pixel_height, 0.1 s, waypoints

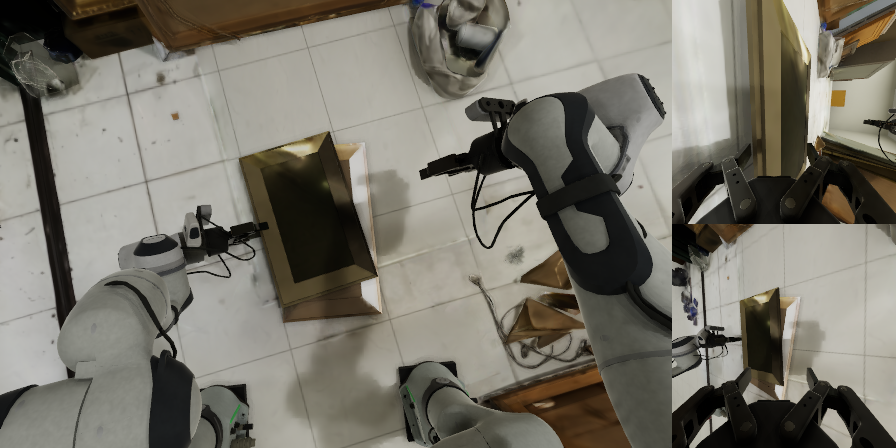R 227 666 201, -50 87 -3, 84 49 23, 88. L -203 903 102, 85 44 28, 41 -90 16, 88. Camera 963, 1 99 13, 100 -1 0

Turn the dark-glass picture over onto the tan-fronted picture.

R459171323499499502500 L270226050502502500500
